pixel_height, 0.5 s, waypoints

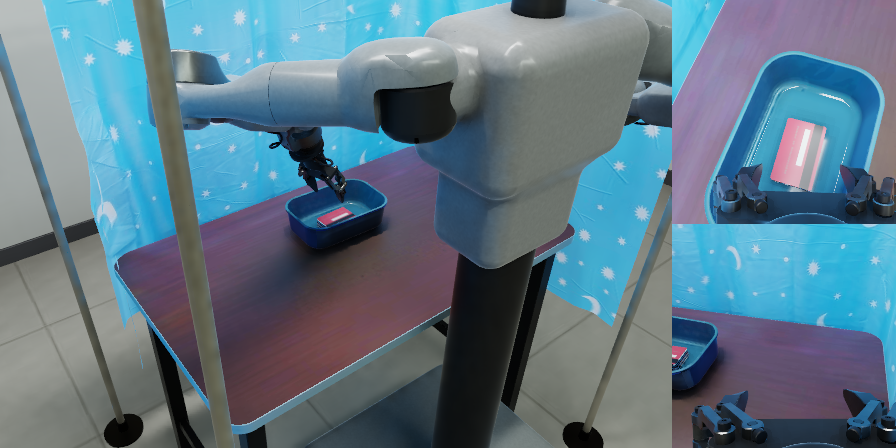R 379 644 1286, -63 58 51, 63 0 78, 89. L -18 751 1206, 24 91 35, 81 2 -59, 77. Camera 865, 0 57 82, 100 0 0

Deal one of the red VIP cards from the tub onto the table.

L327195109491514504499
